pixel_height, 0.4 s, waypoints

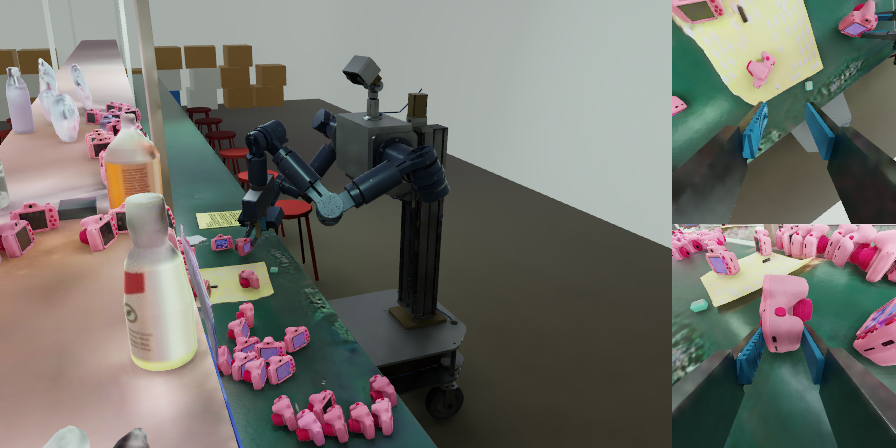R -319 806 2013, -29 52 -80, -91 10 40, 32. L -232 647 1716, -2 96 27, 24 -26 94, 37. Base. Head 10 45. Camera 847, 0 34 94, 100 0 0

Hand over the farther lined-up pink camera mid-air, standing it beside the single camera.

R249243037500500500468 L261230199500500500501 B500500500 E499500
